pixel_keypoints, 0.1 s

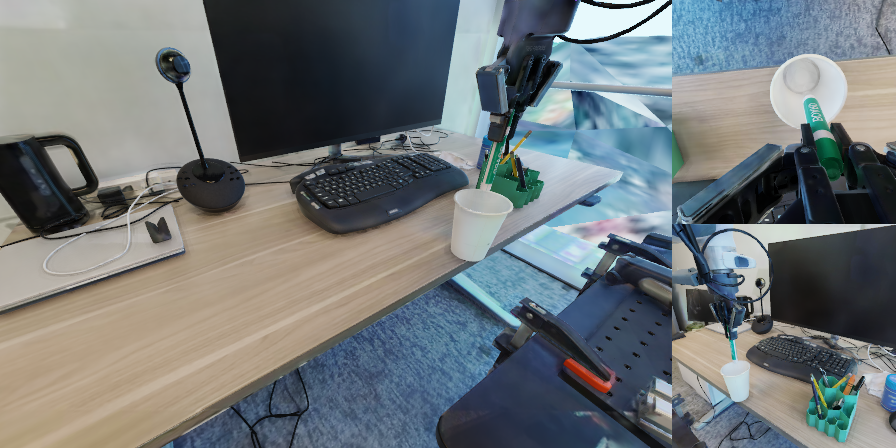R 241 -134 394, 3 84 54, -88 27 -38, 18. Camera 326, -3 -84 -54

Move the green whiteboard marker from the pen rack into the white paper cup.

R684263555662397537653401555
